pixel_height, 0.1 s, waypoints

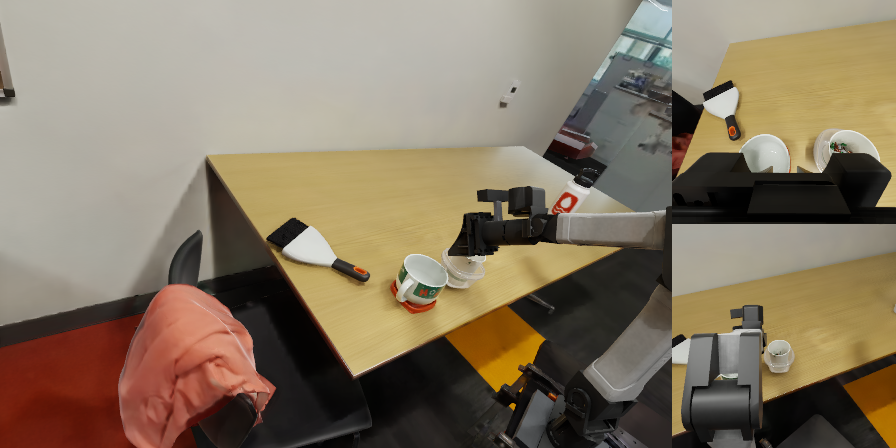R 457 496 727, -42 66 62, 87 9 49, 36. Camera 656, 16 56 82, 96 -28 0

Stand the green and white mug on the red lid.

R472266175499499499499
